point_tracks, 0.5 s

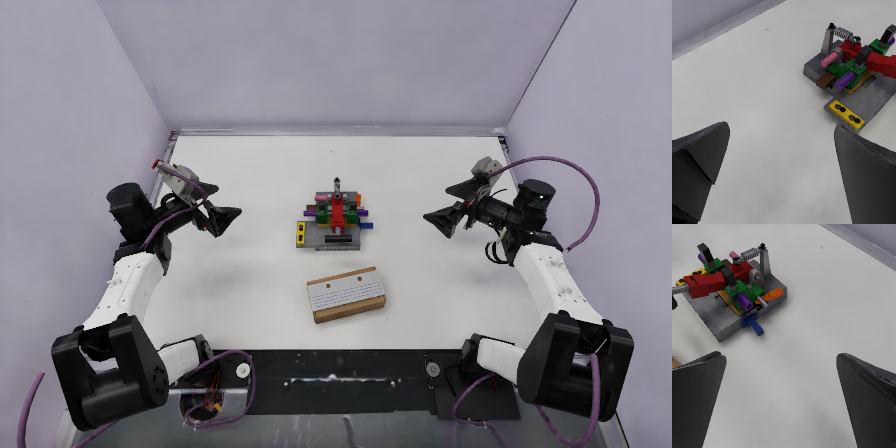R 244 -51 788, -75 -44 49, 64 -64 42, 90. L -259 -58 783, 69 -53 49, 71 60 -35, 90. Camera 853, 1 -51 -86
0: (491.8, 224.6, 0.729)
1: (428.6, 217.0, 0.765)
2: (453.0, 187.9, 0.811)
10: (175.9, 226.7, 0.725)
11: (238.5, 212.9, 0.764)
12: (209.9, 185.3, 0.803)

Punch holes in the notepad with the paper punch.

0: (493.3, 222.8, 0.727)
1: (430.6, 211.1, 0.767)
2: (458.3, 183.5, 0.808)
10: (175.8, 226.6, 0.725)
11: (238.5, 213.0, 0.764)
12: (209.8, 185.1, 0.803)
